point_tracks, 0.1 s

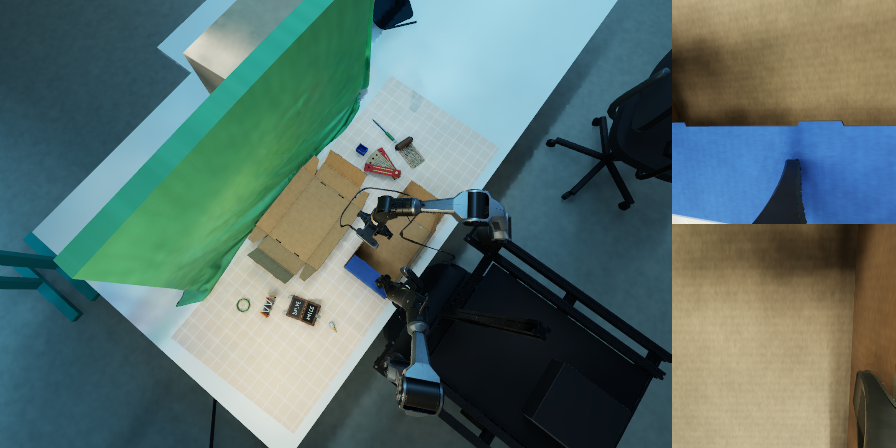R 129 30 1190, -12 37 92, -79 -60 14, 2. L 177 228 1139, -27 -3 96, 64 75 20, 67. Camera 1218, 0 -21 -98
0: (378.0, 219.9, 1.079)
1: (372.8, 233.9, 1.188)
2: (368.0, 230.3, 1.192)
10: (400.9, 295.6, 1.023)
11: (392.5, 295.9, 1.147)
12: (377.9, 278.9, 1.130)

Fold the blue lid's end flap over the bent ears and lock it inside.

0: (378.6, 223.7, 1.084)
1: (374.3, 237.9, 1.192)
2: (370.1, 234.7, 1.196)
10: (400.4, 296.6, 1.024)
11: (391.8, 297.4, 1.148)
12: (377.3, 280.5, 1.131)
